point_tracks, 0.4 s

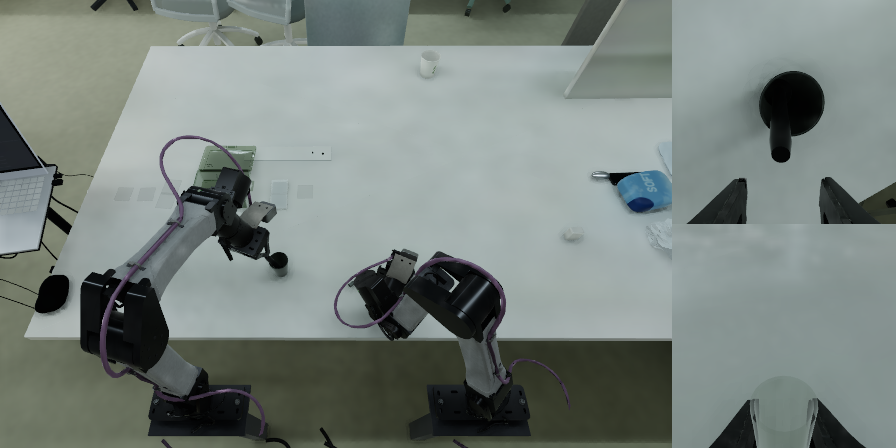R 183 96 995, 43 -61 66, 90 36 -26, 21. L -181 61 893, 27 41 87, 88 25 -40, 31. Camera 940, 0 -53 -85
0: (390.2, 293.7, 0.915)
1: (398.2, 257.5, 1.000)
2: (413.1, 263.5, 0.989)
10: (233.9, 230.0, 0.788)
11: (268.4, 253.0, 0.882)
12: (251.1, 246.9, 0.903)

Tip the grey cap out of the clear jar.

0: (390.6, 294.9, 0.929)
1: (400.3, 259.5, 1.012)
2: (411.2, 264.0, 1.004)
10: (234.0, 230.4, 0.788)
11: (268.3, 253.4, 0.883)
12: (251.4, 247.5, 0.903)
